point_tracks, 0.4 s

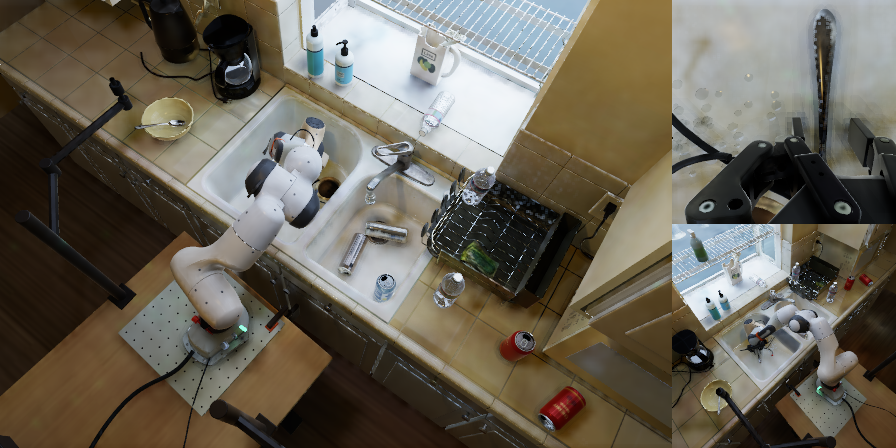R -160 -161 1919, -26 54 80, -45 -80 40, 42. Camera 1410, 1 -45 -89
0: (302.4, 164.8, 1.824)
1: (299.4, 189.9, 1.907)
2: (293.0, 178.2, 1.932)

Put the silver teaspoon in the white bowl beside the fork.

0: (302.4, 164.8, 1.823)
1: (297.2, 185.9, 1.914)
2: (295.2, 182.1, 1.922)
